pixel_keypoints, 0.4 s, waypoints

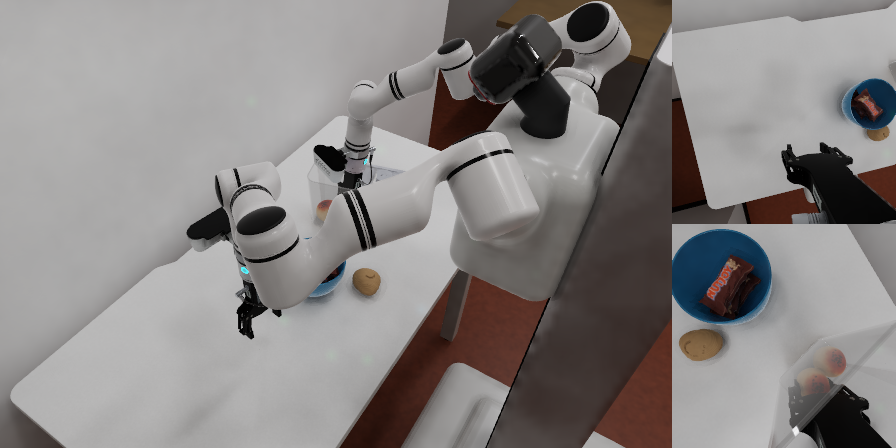R 33 -39 1427, -7 71 70, -53 -62 57, 49. L -136 180 1042, 0 72 69, 68 -50 53, 62. Camera 1006, 0 -72 -70

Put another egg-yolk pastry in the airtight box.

R517423499522492496505462502 L421581500444624501410665498
